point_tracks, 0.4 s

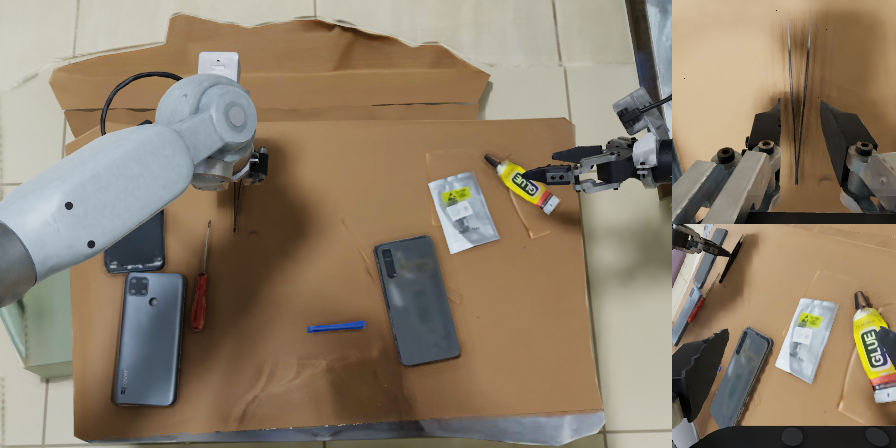R 243 -70 1193, -83 1 56, 54 -28 79, 92. L -126 -57 1274, 0 15 99, 100 6 -1, 24. Camera 1211, 0 -32 -95
0: (639.8, 161.0, 1.125)
1: (521.1, 176.8, 1.148)
2: (556.5, 155.0, 1.237)
10: (226.8, 158.4, 1.155)
11: (254.3, 180.1, 1.273)
12: (219.8, 178.2, 1.274)

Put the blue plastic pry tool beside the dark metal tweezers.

0: (639.8, 161.2, 1.125)
1: (521.1, 176.8, 1.148)
2: (556.5, 155.1, 1.238)
10: (235.7, 174.2, 1.118)
11: (276.8, 200.0, 1.233)
12: (226.7, 185.9, 1.240)
